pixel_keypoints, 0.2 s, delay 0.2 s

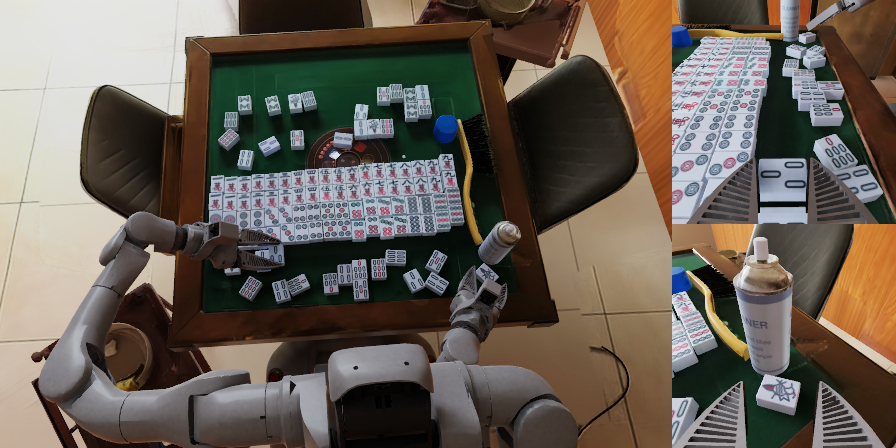R 368 136 1257, 43 -38 82, 84 50 -21, 72. L -152 74 1292, 79 17 59, 8 92 -38, 50. Camera 1284, -1 -38 -93

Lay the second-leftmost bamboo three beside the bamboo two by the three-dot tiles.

R640621500634570499666597500 L397536508440562510440531506
